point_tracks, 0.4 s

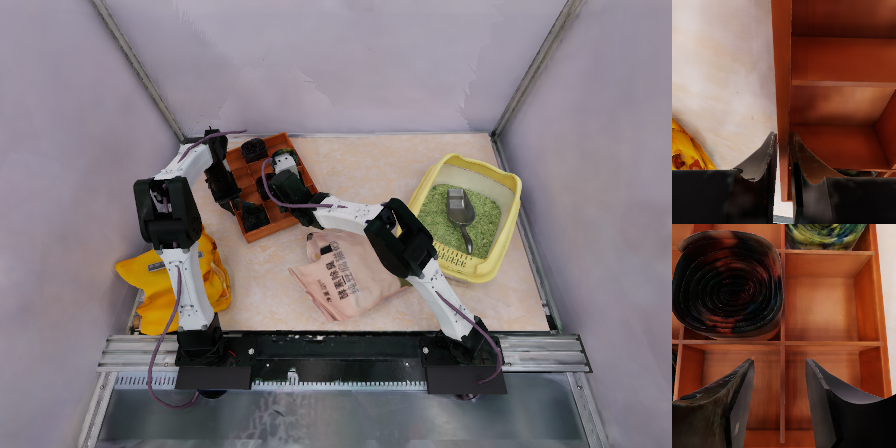R -146 -88 984, -35 -41 84, 90 -39 19, 42. L -318 -47 993, 0 46 89, 90 -38 20, 7. Camera 874, -4 -50 -87
0: (298.8, 209.9, 0.883)
1: (279.6, 199.4, 0.978)
2: (298.2, 192.0, 0.990)
10: (222.6, 187.4, 0.886)
11: (238.8, 207.3, 0.995)
12: (230.5, 210.5, 0.990)

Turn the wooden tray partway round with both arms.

0: (300.6, 213.7, 0.895)
1: (282.2, 204.1, 0.993)
2: (300.3, 196.6, 1.004)
10: (222.6, 187.4, 0.886)
11: (237.8, 207.7, 0.995)
12: (231.6, 210.1, 0.991)
